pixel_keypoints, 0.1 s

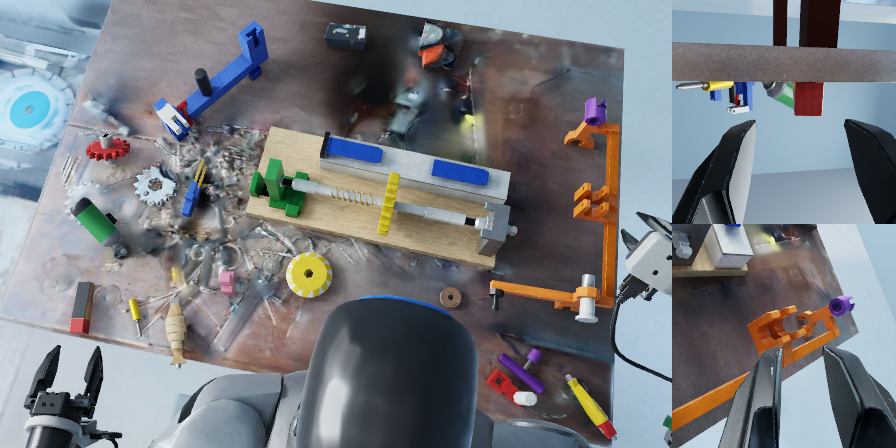R 354 4 737, -32 -59 74, 49 -77 -40, 23. L -341 171 821, 3 -80 60, -100 -1 4, 49. Camera 859, 0 -31 -95

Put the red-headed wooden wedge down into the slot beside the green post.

R867607500787523499809486501 L211827499210688496265689498
